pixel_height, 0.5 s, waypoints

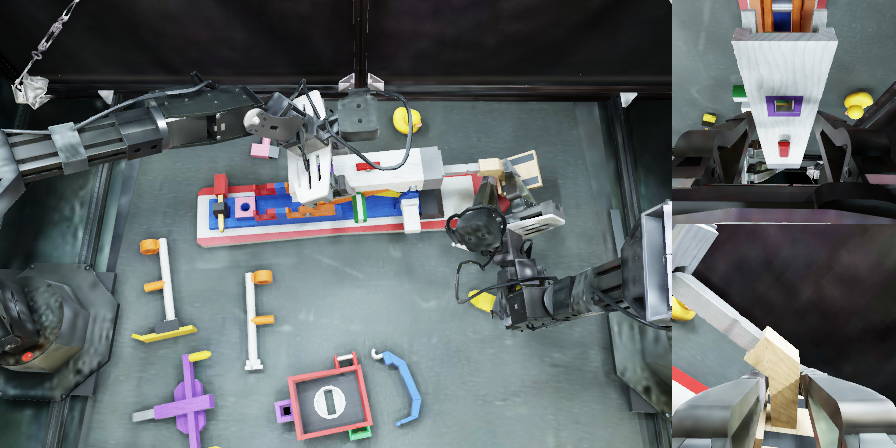R 212 759 363, -6 0 100, 74 -67 4, 19. L -14 725 345, 53 85 4, -8 1 100, 51. Camera 849, -4 94 35, 100 4 0

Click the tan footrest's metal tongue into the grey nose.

R495171090500498500481 L346173125501501500459
